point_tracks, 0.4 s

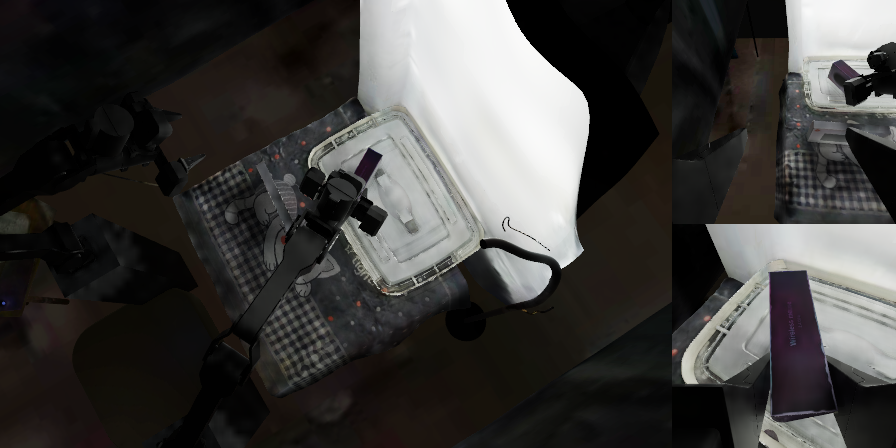R 41 -80 1233, 39 -50 77, 84 53 -8, 32. L -272 -158 1048, 66 -28 70, 52 84 -14, 86. Camera 1284, 0 -17 -99
0: (333.3, 214.1, 1.140)
1: (345.1, 180.6, 1.235)
2: (365.5, 193.2, 1.231)
10: (127.1, 150.2, 0.965)
11: (200.9, 161.3, 1.041)
12: (173.3, 113.8, 1.056)

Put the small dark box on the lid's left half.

0: (333.1, 212.6, 1.142)
1: (351.0, 183.2, 1.236)
2: (358.8, 188.1, 1.234)
